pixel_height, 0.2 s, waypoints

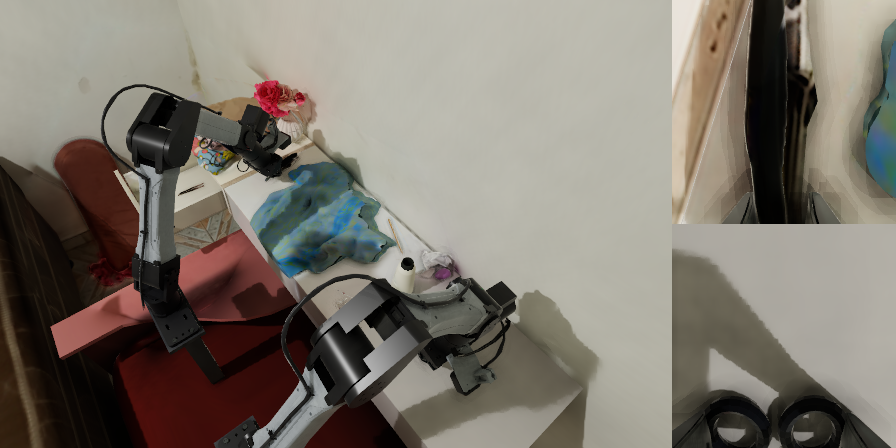R 202 808 327, -9 99 15, -85 0 -53, 51. L -182 808 873, 29 87 40, 81 1 -59, 22. Camera 935, 0 77 64, 100 0 0

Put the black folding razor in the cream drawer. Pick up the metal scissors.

R432345166498500502459 L269172140497500501478
